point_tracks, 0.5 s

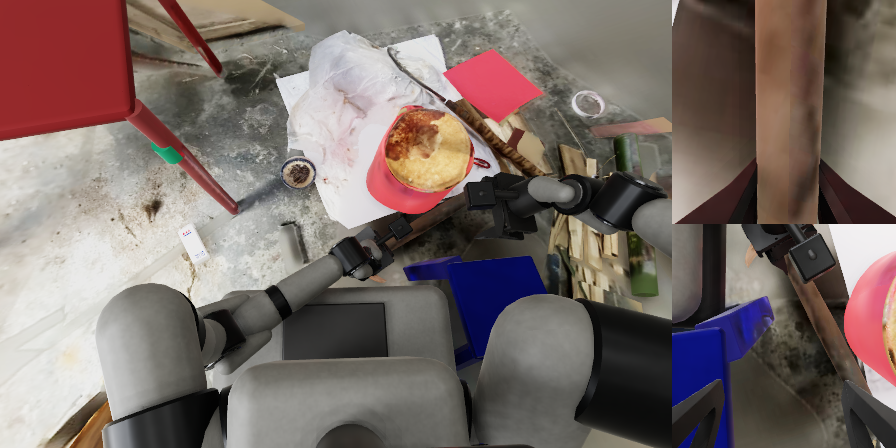R 267 -10 702, -42 30 85, -6 -95 31, 66. L 114 66 954, 38 4 92, 54 80 -26, 30. Camera 937, 3 -32 -95
0: (534.2, 195.1, 0.600)
1: (482.3, 240.8, 0.689)
2: (474.3, 197.6, 0.716)
10: (366.4, 251.3, 0.843)
11: (386.6, 258.1, 0.947)
12: (375.3, 242.1, 0.960)

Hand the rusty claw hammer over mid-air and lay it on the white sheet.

0: (531.7, 195.3, 0.602)
1: (480.2, 240.8, 0.691)
2: (472.3, 198.0, 0.717)
10: (364.3, 247.7, 0.826)
11: (381.9, 251.0, 0.934)
12: (377.7, 244.3, 0.939)
